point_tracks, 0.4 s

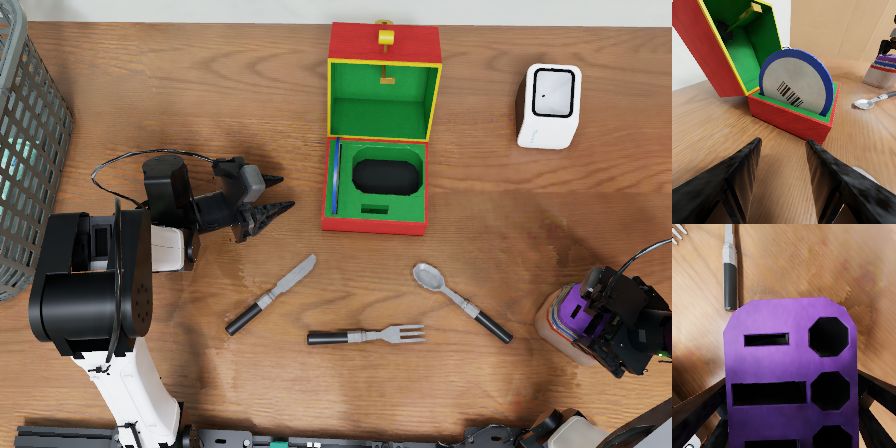R 376 145 823, -32 5 95, 63 -73 26, 83. L -89 -49 901, 88 -28 37, 41 85 -34, 45. Camera 893, -1 -35 -94
0: (665.6, 334.3, 0.709)
1: (575.4, 351.5, 0.809)
2: (611.4, 296.6, 0.836)
10: (207.6, 213.6, 0.857)
11: (288.0, 210.1, 0.890)
12: (272.7, 176.5, 0.912)

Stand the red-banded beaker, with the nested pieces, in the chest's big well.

0: (684.6, 325.8, 0.674)
1: (596.7, 332.2, 0.781)
2: (619.5, 297.1, 0.795)
10: (210.1, 213.6, 0.857)
11: (290.6, 212.3, 0.890)
12: (276.3, 177.4, 0.911)
